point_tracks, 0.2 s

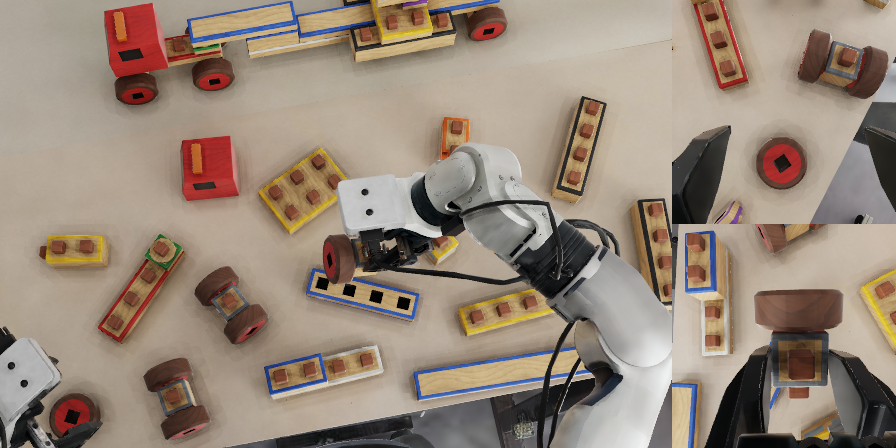R 34 28 845, -51 43 74, -20 -90 38, 31. L -264 170 806, 46 -8 89, 64 72 -27, 76. Camera 929, 0 -32 -95
0: (438.4, 198.1, 0.756)
1: (373.9, 273.3, 0.835)
2: (363.3, 228.5, 0.855)
10: (-34.4, 432.1, 0.700)
11: (96.8, 433.4, 0.794)
12: (43.5, 358.2, 0.819)

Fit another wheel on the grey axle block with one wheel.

0: (438.3, 198.1, 0.756)
1: (370.6, 259.5, 0.841)
2: (366.4, 241.9, 0.849)
10: (-35.8, 445.1, 0.721)
11: (89.0, 446.4, 0.817)
12: (34.9, 374.3, 0.842)
